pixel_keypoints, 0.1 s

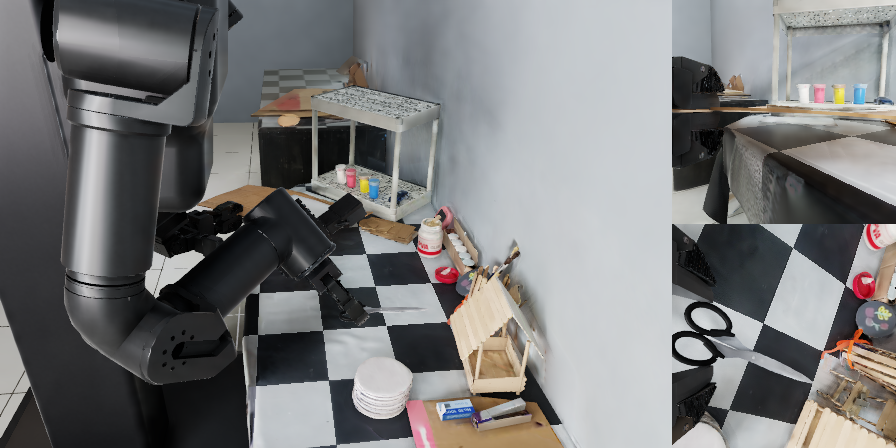R 32 160 1015, 49 62 61, 46 41 -79, 62. L -262 -29 1460, 59 -30 75, -4 92 40, 3. Camera 700, -1 -88 -47

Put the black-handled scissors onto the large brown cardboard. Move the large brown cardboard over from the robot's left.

R484562490507602487525630499 L368503497402486495402479497
